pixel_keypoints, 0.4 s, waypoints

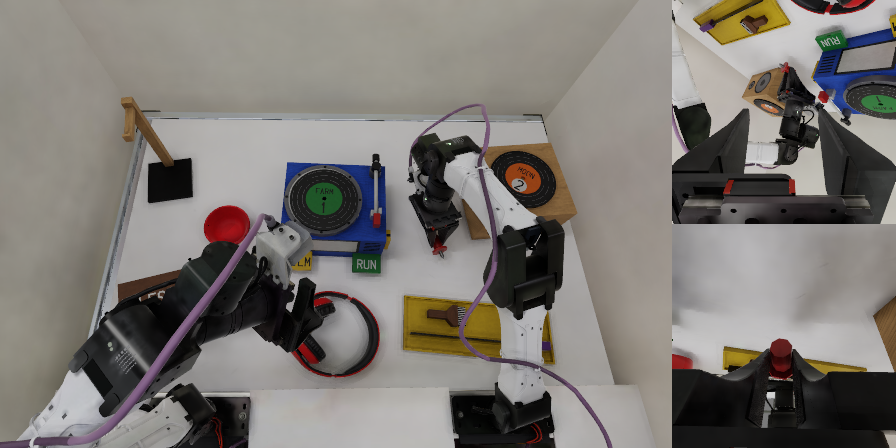R 229 35 897, 4 54 84, 96 -26 12, 20. L -49 122 577, 66 -9 75, -70 -43 57, 61. Camera 887, 2 -41 -91

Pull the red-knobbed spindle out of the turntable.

R613482489598532486606529483 L490650578497636580526678619
